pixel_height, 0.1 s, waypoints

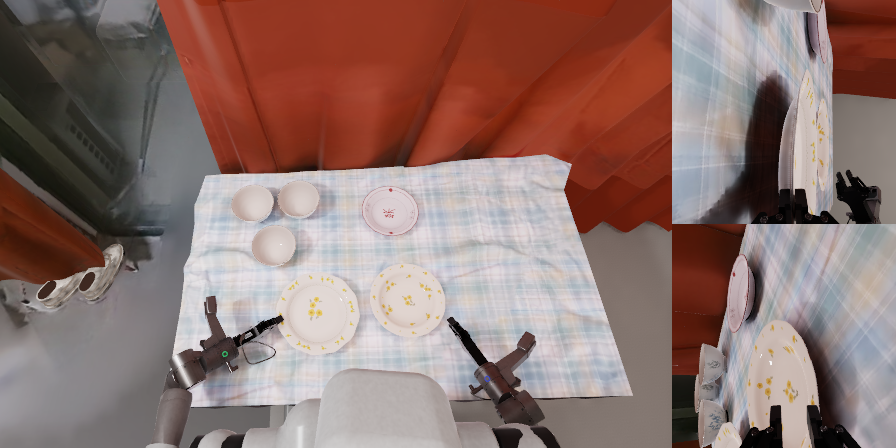R 317 1066 230, -36 38 85, 35 90 -26, 20. L -152 1084 246, 79 28 55, 29 -95 7, 3. Camera 1141, 0 90 45, 100 0 0

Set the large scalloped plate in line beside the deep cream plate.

R452324074500500499501 L283312047500501500497
